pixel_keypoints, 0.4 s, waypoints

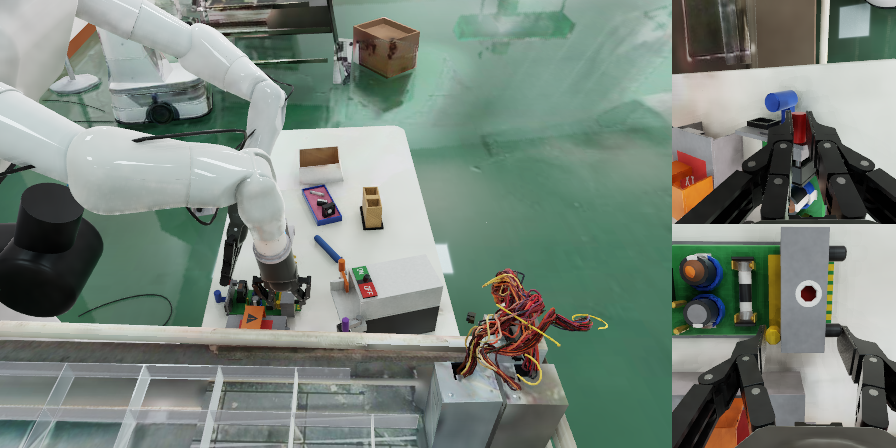R -107 179 1095, 4 58 82, 100 -1 -5, 54. L -257 131 1144, -26 96 10, 3 -10 99, 10. Camera 876, -1 -77 -64

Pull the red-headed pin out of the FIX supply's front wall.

R445581500438620500466620500 L396510500386582496383585505
